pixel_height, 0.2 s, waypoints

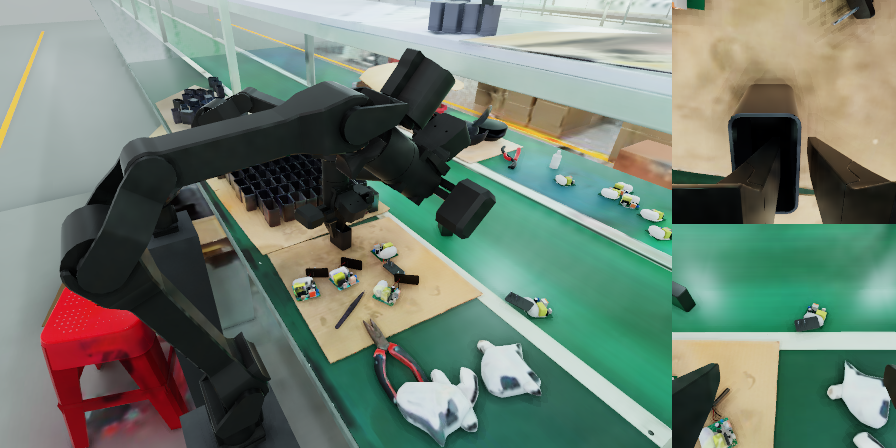R 159 288 480, 65 66 38, 49 1 -87, 86. L -5 522 750, 0 100 1, -79 0 -62, 15. Camera 568, -1 56 83, 100 1 0

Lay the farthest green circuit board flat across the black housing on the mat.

R449204280 L336231048500500500501
